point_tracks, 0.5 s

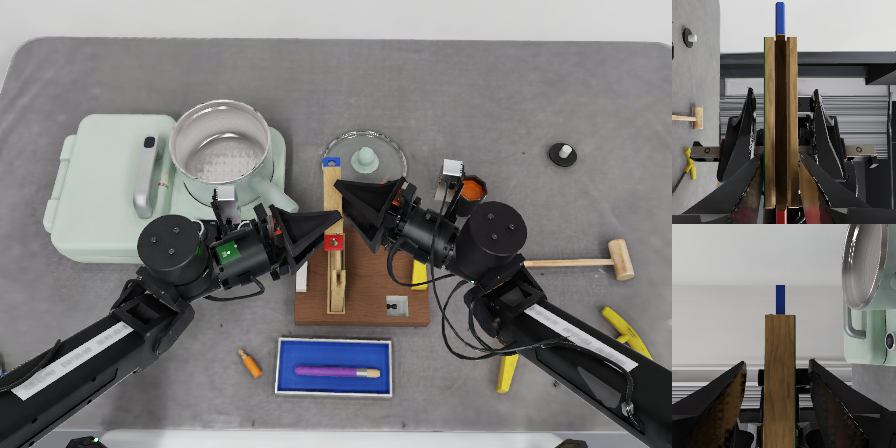R 9 -35 669, -87 -45 19, -3 43 90, 37. L -7 -1 654, 90 -37 21, 3 -44 -90, 18. Camera 849, 3 -44 -90
0: (430.1, 239.9, 0.646)
1: (343.9, 184.3, 0.643)
2: (342.1, 206.4, 0.694)
10: (236.9, 260.9, 0.628)
11: (330.2, 215.8, 0.637)
12: (329.6, 229.5, 0.670)

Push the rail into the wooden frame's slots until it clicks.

0: (428.7, 239.2, 0.647)
1: (343.1, 183.0, 0.644)
2: (341.2, 205.7, 0.696)
10: (236.9, 260.7, 0.628)
11: (330.0, 219.0, 0.644)
12: (329.7, 226.3, 0.662)
